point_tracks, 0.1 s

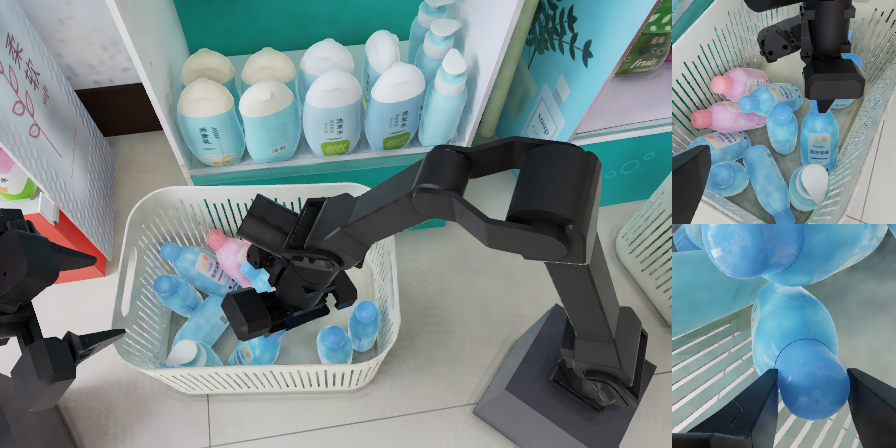R -84 147 778, -40 65 65, 76 -16 63, 25. L -241 75 561, 62 1 78, 49 77 -40, 86. Camera 887, 0 -46 -89
0: (307.3, 278.5, 0.700)
1: (262.6, 332.9, 0.764)
2: (289.2, 324.0, 0.792)
10: (-38.3, 310.4, 0.467)
11: (115.3, 342.2, 0.539)
12: (82.1, 256.2, 0.582)

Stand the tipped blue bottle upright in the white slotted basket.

0: (303.2, 275.6, 0.686)
1: (265.8, 329.4, 0.758)
2: (286.5, 321.6, 0.778)
10: (-38.3, 310.5, 0.467)
11: (115.4, 342.5, 0.539)
12: (82.1, 256.1, 0.582)
